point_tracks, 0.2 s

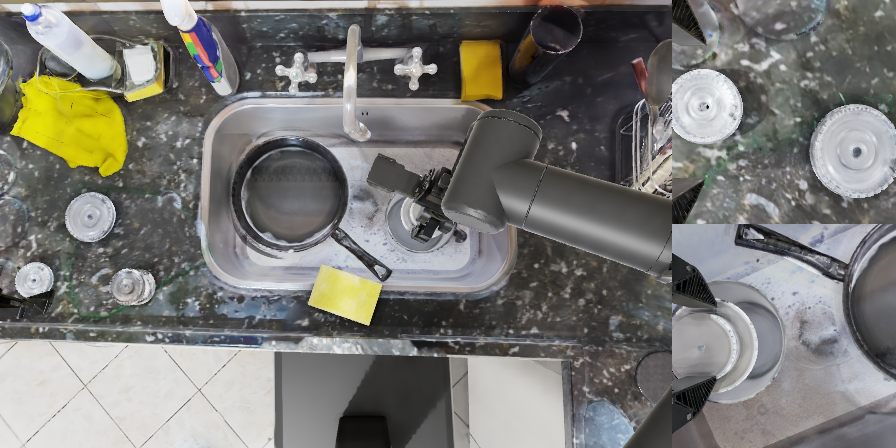R 170 -22 861, 0 10 100, 41 -91 9, 62. L -558 107 854, 14 -7 99, 92 38 -10, 108. Camera 1017, -6 -13 -99
0: (441.4, 202.6, 0.741)
1: (418.2, 232.0, 0.857)
2: (435.8, 192.1, 0.864)
10: (-25.3, 296.7, 0.736)
11: (63.7, 295.8, 0.848)
12: (4.9, 268.3, 0.861)

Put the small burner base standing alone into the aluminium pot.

0: (441.3, 202.6, 0.741)
1: (422.3, 222.2, 0.859)
2: (431.2, 201.9, 0.862)
10: (-21.6, 296.0, 0.743)
11: (66.1, 295.6, 0.854)
12: (8.0, 268.4, 0.868)
